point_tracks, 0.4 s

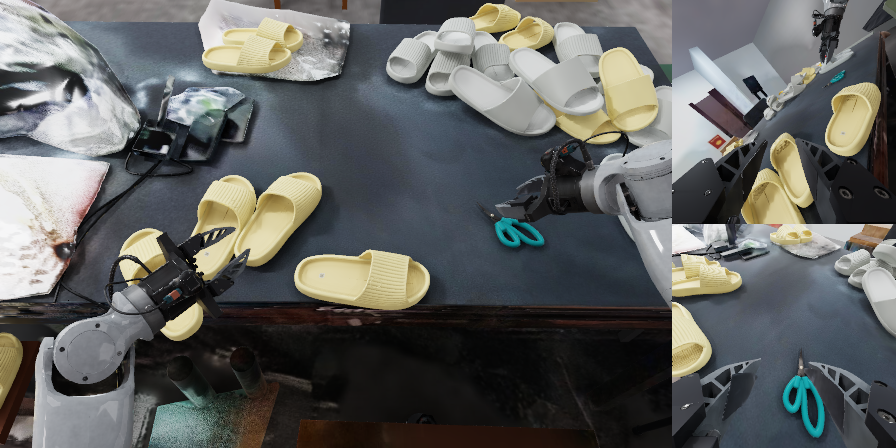R 327 -44 831, -47 2 88, 74 -54 41, 58. L -162 31 730, 65 -52 56, 51 84 18, 35. Camera 771, 0 -59 -81
0: (573.7, 195.3, 0.725)
1: (500.5, 211.4, 0.815)
2: (524.9, 189.7, 0.847)
10: (173.3, 287.4, 0.663)
11: (245.5, 257.2, 0.735)
12: (226.7, 229.1, 0.725)

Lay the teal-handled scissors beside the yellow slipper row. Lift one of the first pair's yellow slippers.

0: (577.8, 205.4, 0.739)
1: (506.9, 223.1, 0.831)
2: (530.2, 201.1, 0.862)
10: (208.8, 265.9, 0.694)
11: (279.2, 251.6, 0.764)
12: (269.9, 222.0, 0.750)
